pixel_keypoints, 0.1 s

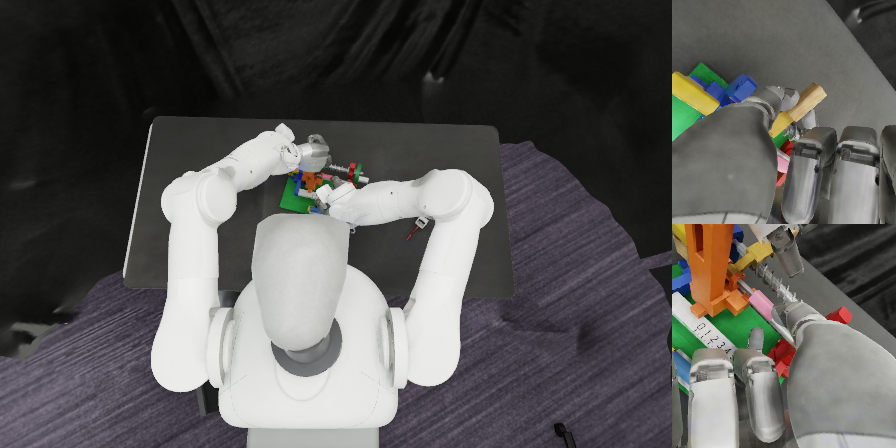R -14 -123 1242, -37 -72 59, 13 -66 -74, 21, tips -38 -84 195, -35 -110 194, -17 -77 100, 3 -78 93, 23 -84 83. L -54 -221 1258, 14 -47 87, 98 18 -6, 12, tips -41 84 194, -40 105 194, -20 75 101, 1 77 96, 18 80 85. Camera 1240, 1 -30 -95

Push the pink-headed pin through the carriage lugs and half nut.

R510482498495449501496432495t500499500i500501500 L475414500486395500480394500t500499500i500499500r500500500l500500500
